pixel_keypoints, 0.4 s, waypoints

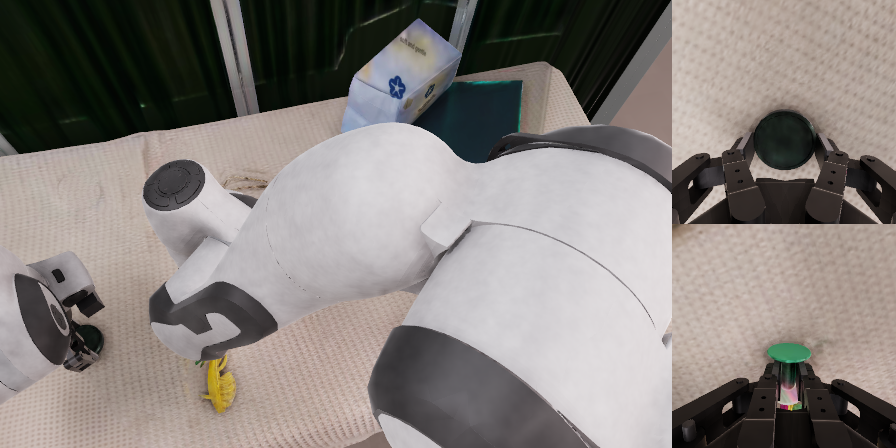R -171 107 867, 0 46 89, 99 13 -7, 13. L -399 183 842, 1 46 89, 62 69 -36, 54. Camera 851, 0 -46 -89

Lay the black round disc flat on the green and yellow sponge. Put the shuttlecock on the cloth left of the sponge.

R384530436393579444406582445 L210640503251688511241664494
